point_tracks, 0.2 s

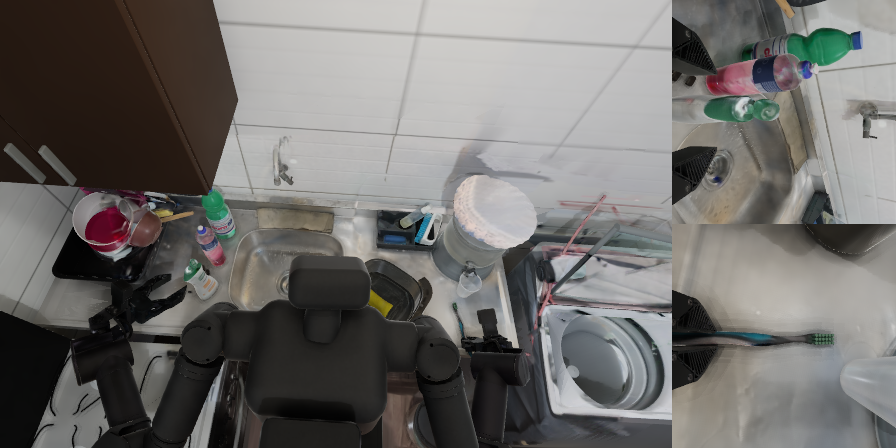R 453 405 1279, -7 15 99, 99 -11 8, 12. L -502 187 1172, 49 -38 79, 83 49 -28, 66. Camera 1452, 2 -52 -85
0: (483.1, 347.6, 1.160)
1: (462.7, 341.9, 1.277)
2: (471.5, 340.6, 1.280)
10: (143.7, 303.9, 1.077)
11: (187.4, 290.4, 1.160)
12: (168.2, 276.0, 1.184)

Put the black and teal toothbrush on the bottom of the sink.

0: (481.6, 342.2, 1.156)
1: (462.9, 336.6, 1.274)
2: (468.5, 335.8, 1.275)
10: (143.8, 303.8, 1.077)
11: (187.4, 290.4, 1.160)
12: (168.2, 275.9, 1.184)
